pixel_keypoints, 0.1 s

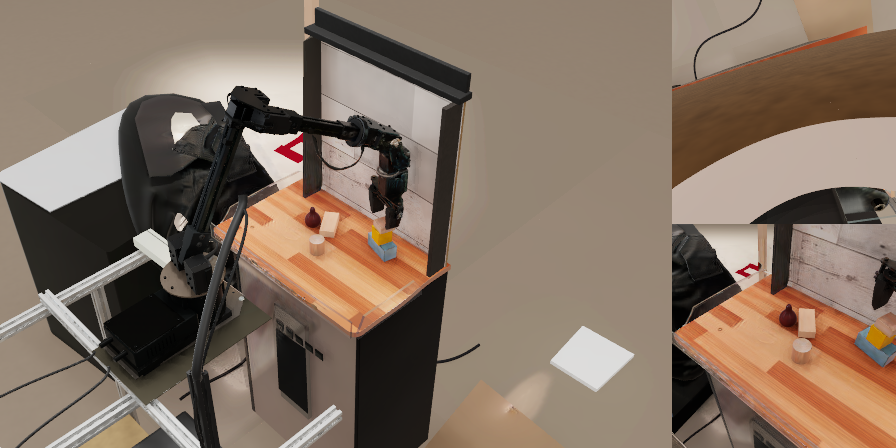R 89 -18 1420, 0 77 64, 46 57 -69, 49. Camera 975, 0 -78 -63

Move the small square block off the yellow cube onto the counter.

R550412504538475505558508502
